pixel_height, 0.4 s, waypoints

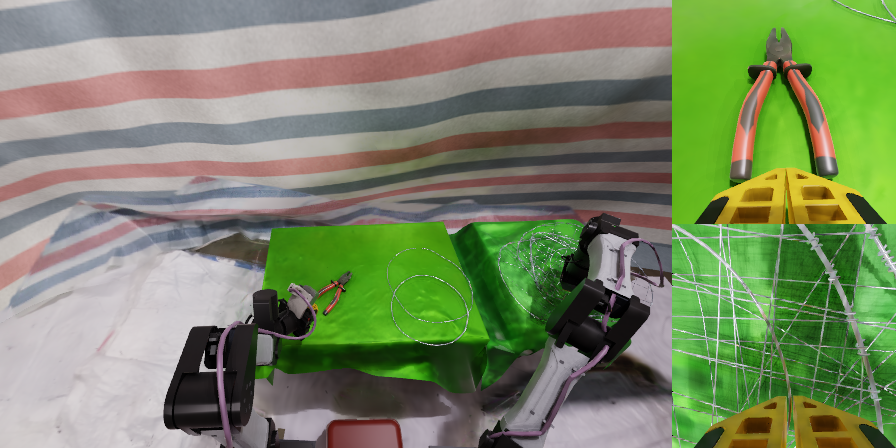R 651 730 438, 28 96 4, -54 19 -82, 3. L -75 768 397, 57 50 65, 75 -1 -66, 0. Camera 790, -1 73 68, 100 1 0

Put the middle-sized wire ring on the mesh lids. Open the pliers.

R573283072504499497515 L313308022
